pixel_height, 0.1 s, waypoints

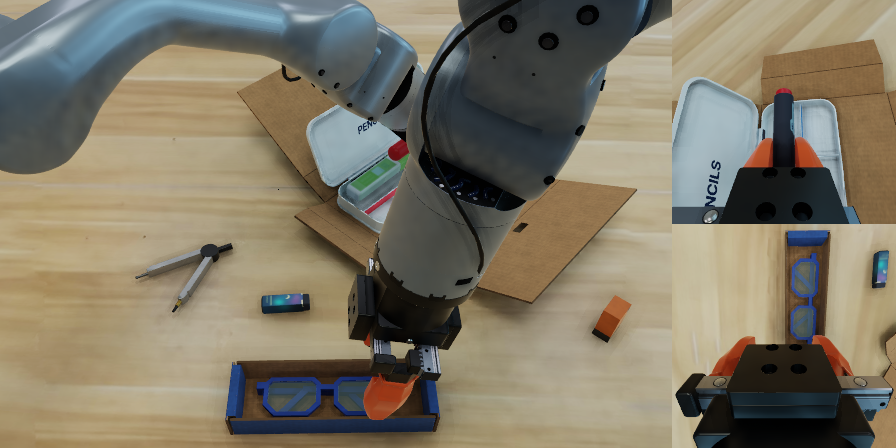R 25 409 237, -21 98 0, 0 0 100, 55. L 115 454 604, 38 70 60, 69 21 -69, 18. Camera 521, -1 72 69, 100 1 0

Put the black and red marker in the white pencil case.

R375371112500500500501 L432132055499500501482
